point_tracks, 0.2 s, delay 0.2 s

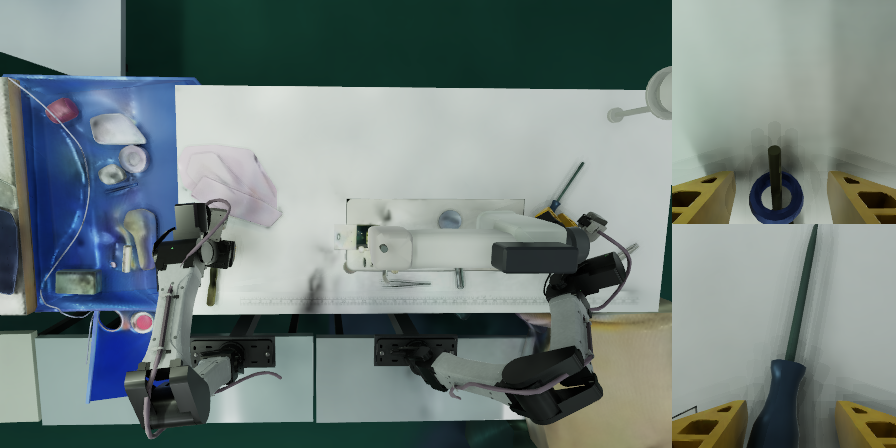R 528 -21 1011, 7 -84 53, 88 30 37, 44. L -288 63 1002, -5 3 100, 99 13 4, 45. Camera 1010, 3 13 -99
0: (565.7, 259.2, 0.947)
1: (545.2, 211.0, 1.000)
2: (563.5, 219.2, 1.023)
10: (201.8, 252.4, 0.882)
11: (229.2, 251.9, 1.003)
12: (202.0, 248.6, 1.000)

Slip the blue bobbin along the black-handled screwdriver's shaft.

0: (563.3, 260.8, 0.947)
1: (542.2, 213.1, 1.002)
2: (560.4, 221.4, 1.026)
10: (201.3, 252.8, 0.883)
11: (228.6, 252.4, 1.004)
12: (201.8, 249.2, 1.002)
